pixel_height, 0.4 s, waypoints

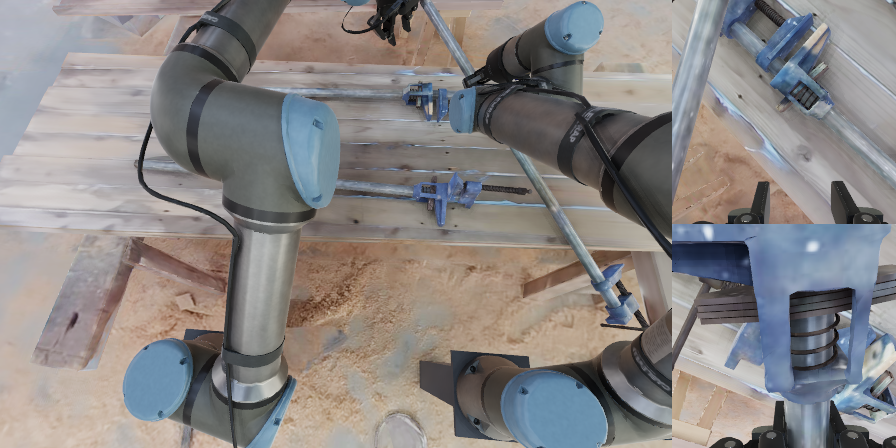R 316 633 625, -15 86 49, -89 9 -44, 26. L 131 569 723, 28 95 11, -75 29 -60, 44. Camera 758, -4 93 36, 100 4 0

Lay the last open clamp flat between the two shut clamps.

R473080130501500500474 L456034208514533490499
